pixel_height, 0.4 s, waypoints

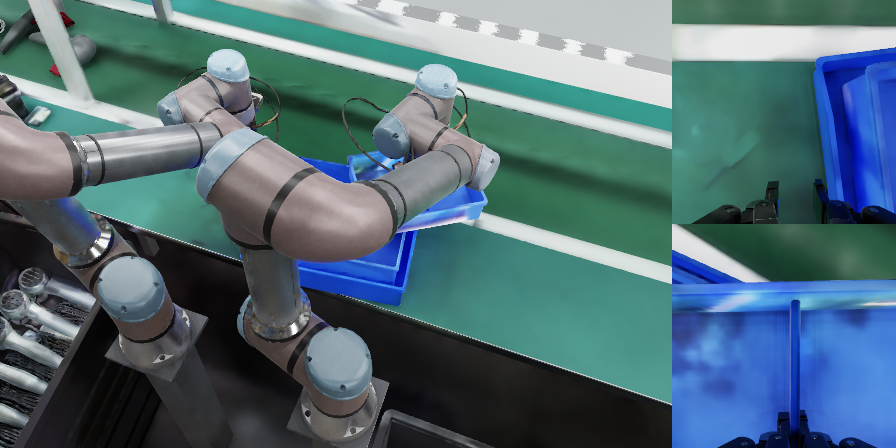R 186 1052 876, 0 100 -1, 98 0 18, 8. L -208 1075 948, 0 100 -1, 93 -1 -36, 29. Camera 1215, 0 80 59, 100 0 0

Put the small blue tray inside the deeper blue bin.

R369194153500532500492 L247170140500500500499
